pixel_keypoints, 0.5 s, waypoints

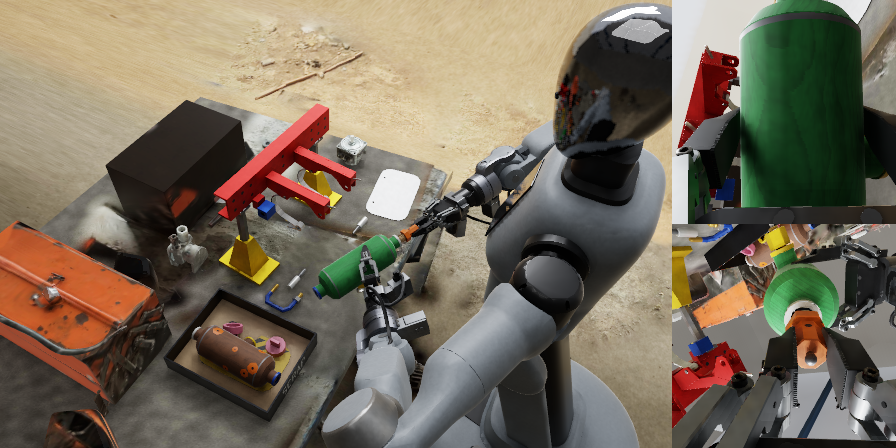R 181 20 1306, -82 51 -25, 45 34 -82, 20. L 76 81 1273, -8 -60 80, 29 75 59, 76. Camera 1189, 1 -66 -75

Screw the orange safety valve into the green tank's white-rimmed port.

R613477497572516492575516502 L540608500535566491529540510
